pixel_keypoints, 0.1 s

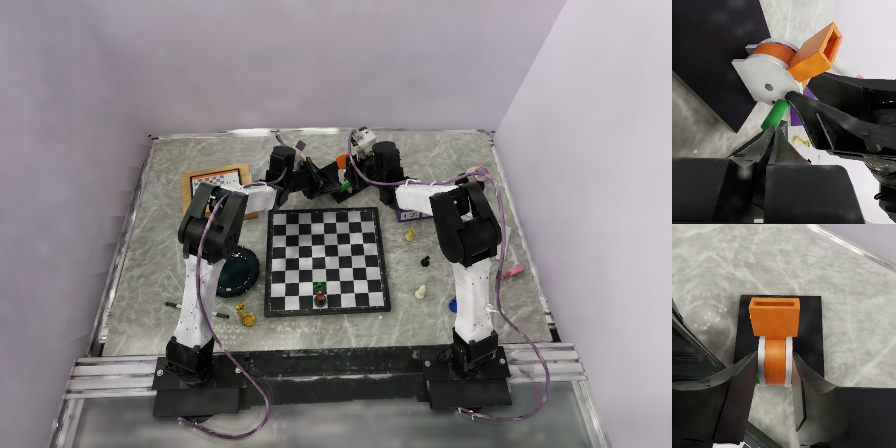R 46 -154 1111, -53 -42 73, 82 -48 31, 33. L -3 -112 1100, 75 -22 63, 49 -46 -74, 0. Camera 953, 2 -52 -86

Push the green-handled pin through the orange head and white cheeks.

R541443500513423505519419495 L461456497497442495492449501
